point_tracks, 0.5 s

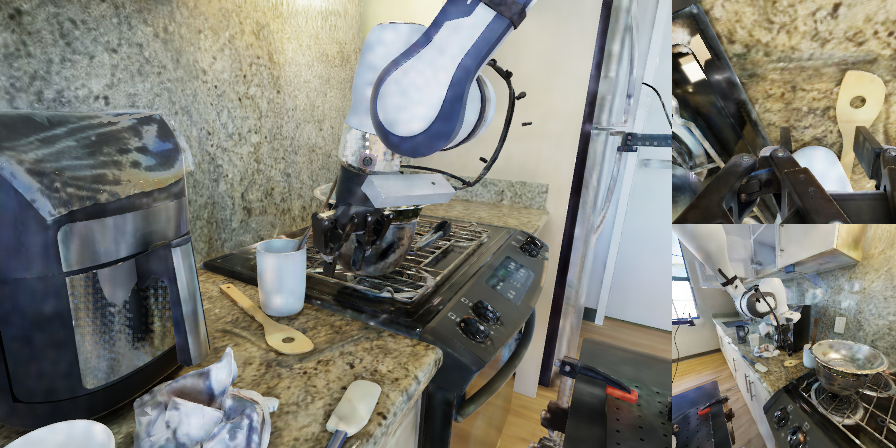R 12 66 640, -19 90 40, -81 9 -59, 50. Camera 355, 2 -97 -25
0: (360.3, 195.2, 0.592)
1: (360.7, 263.1, 0.661)
2: (325.2, 269.7, 0.620)

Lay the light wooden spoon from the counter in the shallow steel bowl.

0: (306.7, 213.3, 0.597)
1: (313.2, 275.9, 0.671)
2: (275.5, 285.4, 0.630)
